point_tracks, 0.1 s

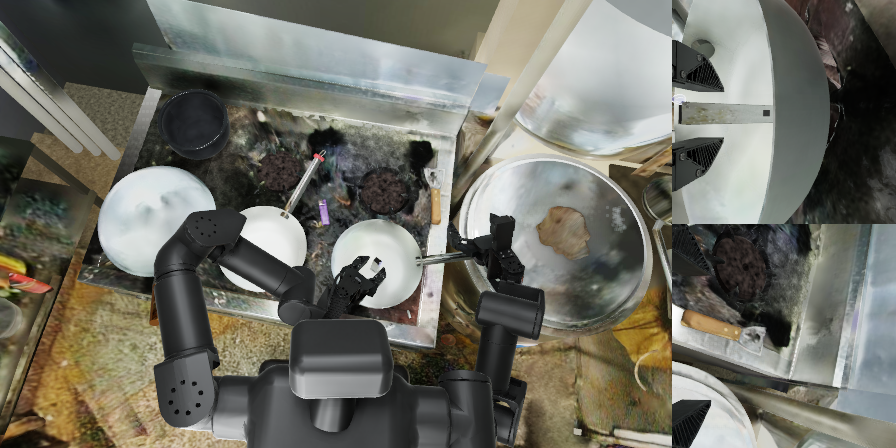R 350 -18 1224, -17 -58 80, 98 -19 7, 104. L 102 115 1274, 44 -29 85, -78 -59 20, 44. Camera 1327, 0 -33 -95
0: (490.2, 245.6, 1.128)
1: (447.5, 221.5, 1.219)
2: (493.1, 212.8, 1.228)
10: (355.6, 284.2, 1.172)
11: (364.0, 259.2, 1.281)
12: (383.0, 273.6, 1.268)

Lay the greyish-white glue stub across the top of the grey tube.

0: (486.9, 254.7, 1.128)
1: (452.3, 228.4, 1.220)
2: (482.1, 222.6, 1.226)
10: (352.4, 287.0, 1.154)
11: (361.1, 261.2, 1.262)
12: (380.8, 276.2, 1.249)
